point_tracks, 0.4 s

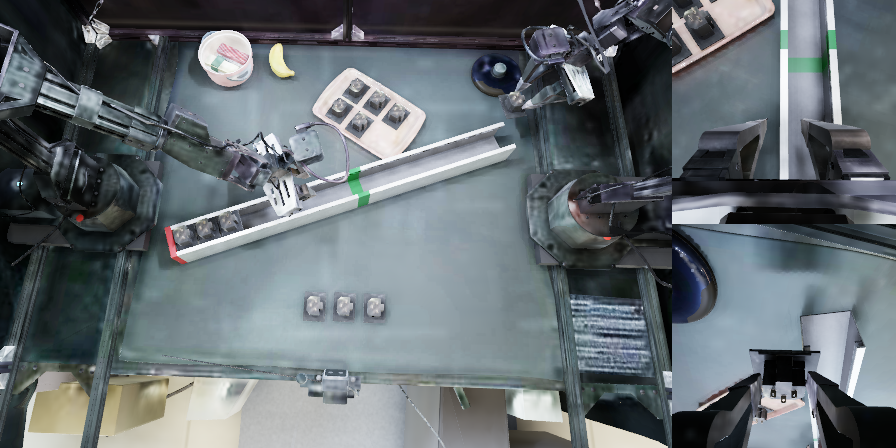R 366 -249 808, -47 34 81, 18 94 -29, 31. L -54 -77 813, 54 7 84, 32 90 -28, 33. Camera 813, -1 -30 -96
0: (583.4, 54.9, 0.710)
1: (520.3, 85.0, 0.815)
2: (528.3, 107.4, 0.800)
10: (266.5, 174.1, 0.713)
11: (312.4, 196.6, 0.806)
12: (304.2, 172.8, 0.821)

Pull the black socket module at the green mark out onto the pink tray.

0: (507.5, 80.0, 0.711)
1: (457.9, 98.9, 0.821)
2: (454.8, 116.5, 0.809)
10: (264.9, 172.0, 0.693)
11: (313.7, 200.5, 0.783)
12: (302.0, 166.1, 0.804)
